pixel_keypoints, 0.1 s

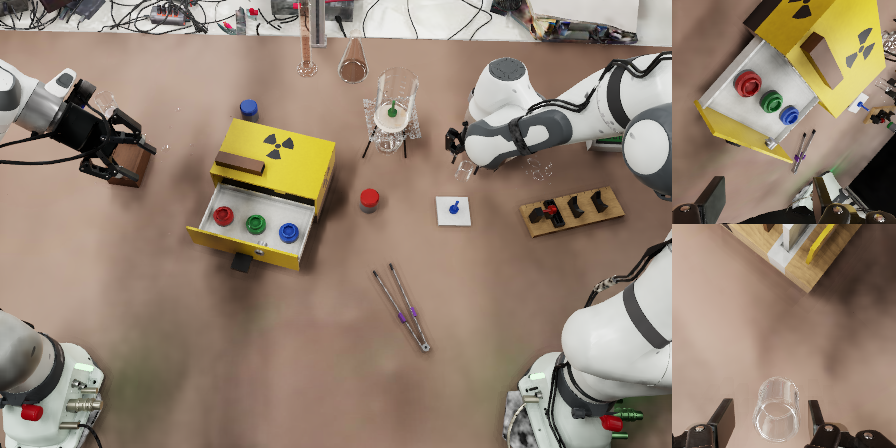R 325 -150 1344, -1 43 90, 87 45 -20, 56. L -382 -120 1065, 74 42 53, 62 -73 -28, 65. Camera 1184, 2 -44 -90

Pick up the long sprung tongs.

R642372461614407462644425464 L250364500319388501299432499
